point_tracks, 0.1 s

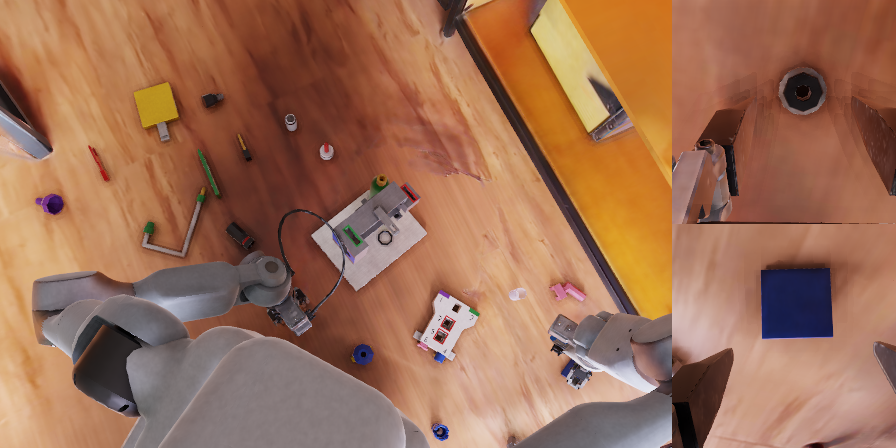R 564 327 1293, 28 40 87, 61 -78 16, 77. L -99 221 1383, 12 37 92, -78 61 -14, 51. Camera 1427, 0 -21 -98
0: (590.4, 357.9, 1.188)
1: (572.9, 385.6, 1.286)
2: (596.0, 350.7, 1.301)
10: (284.9, 303.4, 1.272)
11: (283.5, 324.4, 1.378)
12: (306.7, 305.9, 1.388)

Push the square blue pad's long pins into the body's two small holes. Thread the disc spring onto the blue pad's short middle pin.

0: (589.0, 357.9, 1.200)
1: (571.8, 385.2, 1.298)
2: (594.8, 350.9, 1.313)
10: (285.7, 304.0, 1.275)
11: (284.0, 324.7, 1.381)
12: (306.9, 306.3, 1.391)
